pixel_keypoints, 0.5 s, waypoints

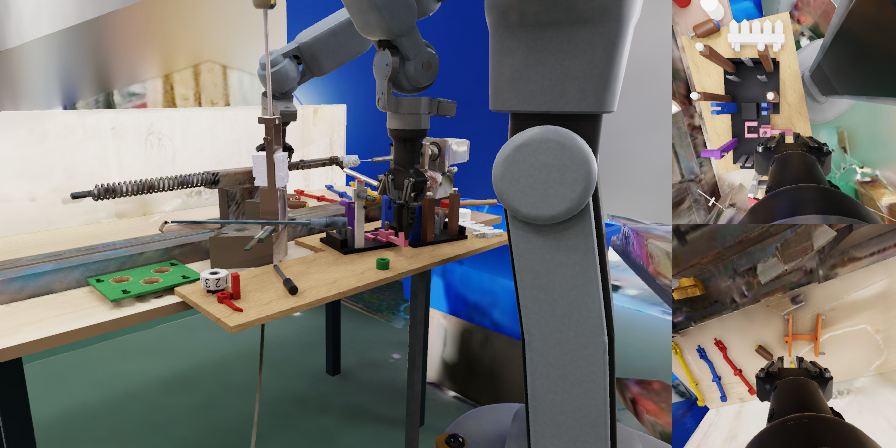R -162 -95 1337, -11 85 51, -93 10 -36, 28. L 125 16 958, -1 97 24, 47 22 -86, 18. Camera 307, 0 -97 -25

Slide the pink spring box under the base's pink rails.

R440381500444444499430446501 L565421515568519518558513512
